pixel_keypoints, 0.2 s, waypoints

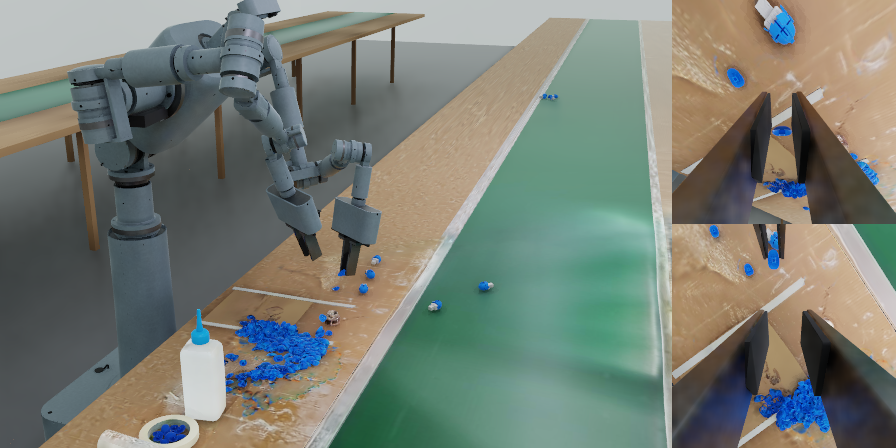R -59 67 1856, 30 80 53, 57 29 -77, 26. L 31 117 1964, -14 96 24, 58 28 -77, 15. Camera 865, 0 -94 -34

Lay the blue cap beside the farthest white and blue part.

R449464478462521477470528480 L519501500515570502509564499
